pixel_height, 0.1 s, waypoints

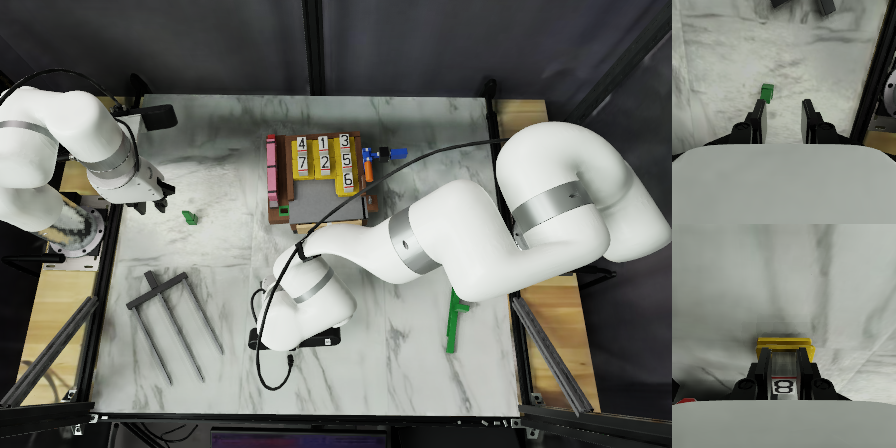R -98 949 220, -4 87 50, -100 1 -10, 20. L -365 817 328, 0 100 -1, -100 0 -9, 31. Camera 991, 0 94 33, 100 0 0

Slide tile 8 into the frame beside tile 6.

R291266085500500501480 L152205175500500501502
